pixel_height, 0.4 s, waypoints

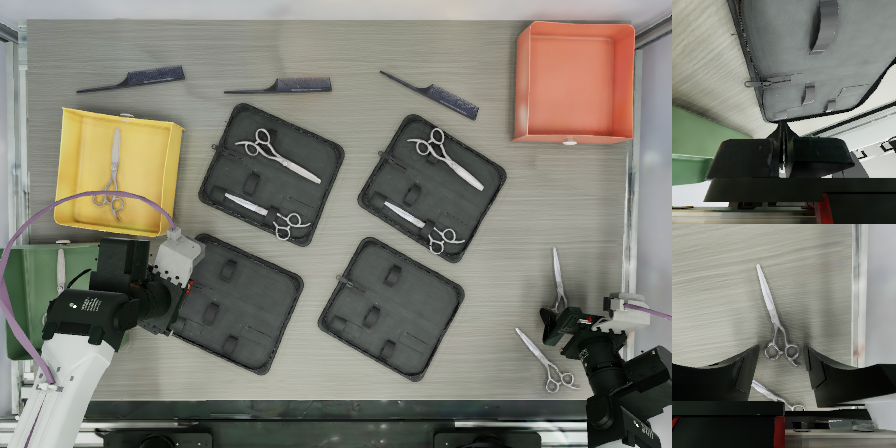R 444 821 -198, 9 78 62, 99 1 -15, 68. L -270 792 -183, 19 98 -10, 89 -21 -40, 0. Camera 844, 2 100 -3, 100 -2 0

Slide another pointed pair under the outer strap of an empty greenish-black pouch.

R564318017500500500501
